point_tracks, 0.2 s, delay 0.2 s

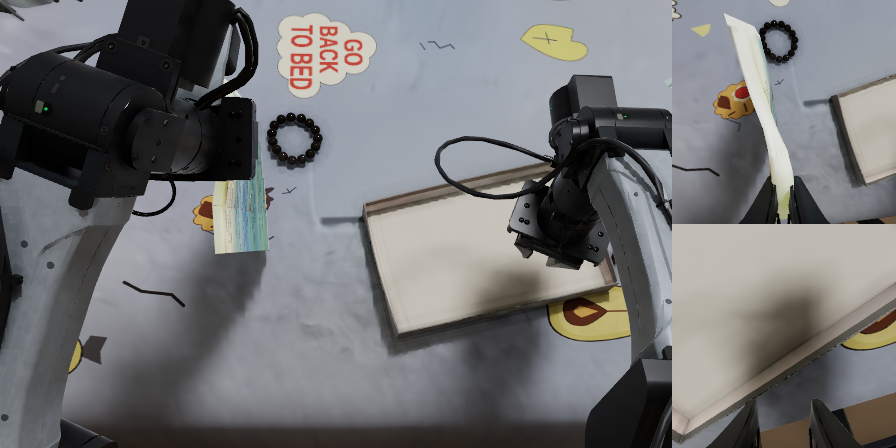R 242 33 779, 0 43 90, 91 38 -18, 26. L -107 -74 613, 12 -7 99, 99 3 -12, 8. Camera 873, 0 -43 -91
0: (573.5, 206.0, 0.671)
1: (521.4, 244.6, 0.783)
2: (558.8, 259.6, 0.775)
10: (175.0, 135.8, 0.494)
11: (236.5, 144.4, 0.611)
12: (206.8, 143.9, 0.614)

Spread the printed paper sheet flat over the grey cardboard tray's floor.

0: (573.4, 206.1, 0.671)
1: (521.1, 244.6, 0.783)
2: (558.8, 259.7, 0.775)
10: (174.9, 135.8, 0.494)
11: (232.0, 144.2, 0.611)
12: (211.1, 143.9, 0.614)
